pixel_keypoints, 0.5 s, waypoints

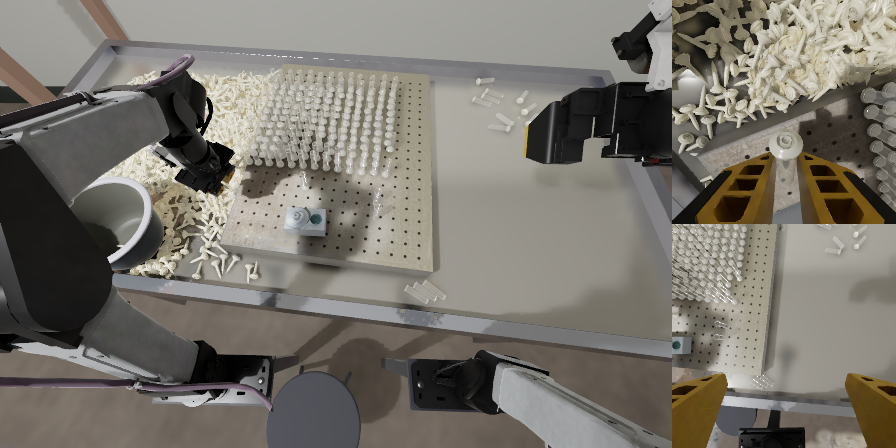R 288 -93 307, 3 -8 100, 100 3 -3, 94. L -251 -89 576, -5 26 96, 45 -85 26, 14. Camera 608, -1 -43 -90

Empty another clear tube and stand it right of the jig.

R878328500695381500794383500 L295422420345440438340457448
